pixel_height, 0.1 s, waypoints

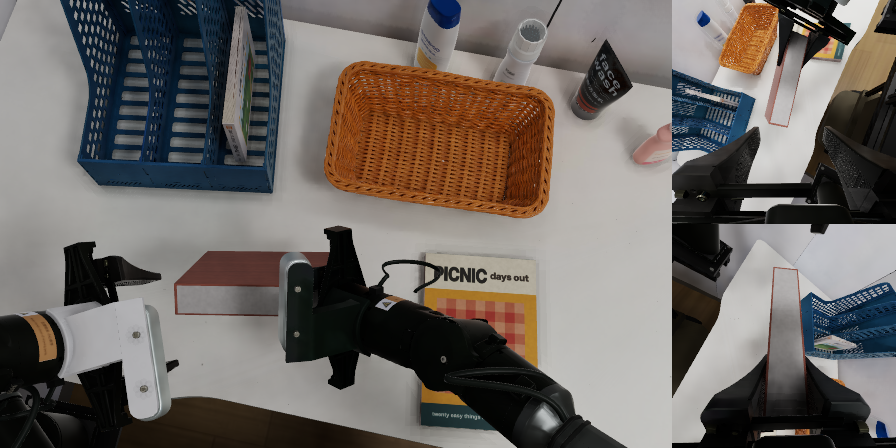R -42 730 158, -65 66 38, -2 -51 86, 34. L -175 669 115, 47 83 29, 23 21 -95, 78. Camera 937, 0 95 31, 100 0 0

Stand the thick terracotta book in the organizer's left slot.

R293305202475483501466 L161328261512512496501
